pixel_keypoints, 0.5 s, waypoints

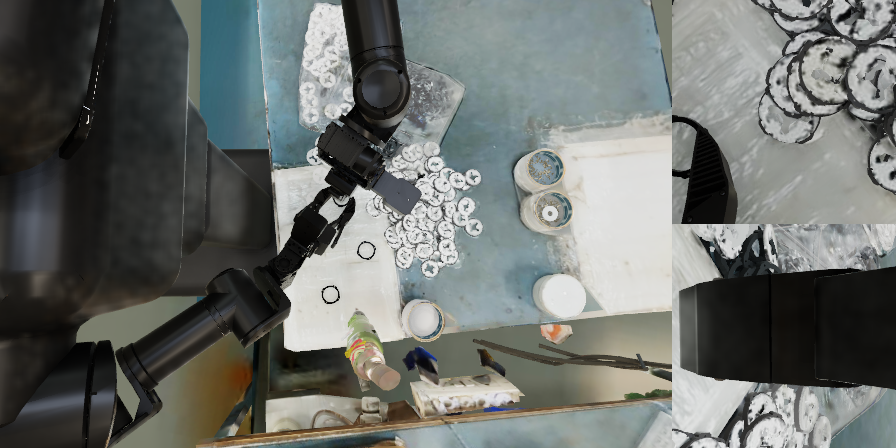R 13 -60 830, 50 -66 56, 82 57 -5, 37. L 24 -82 776, 0 10 100, -57 82 -8, 35. Camera 837, 0 -9 -100

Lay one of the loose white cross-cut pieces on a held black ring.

R477514501496450500515470501 L514422511506456510519428509
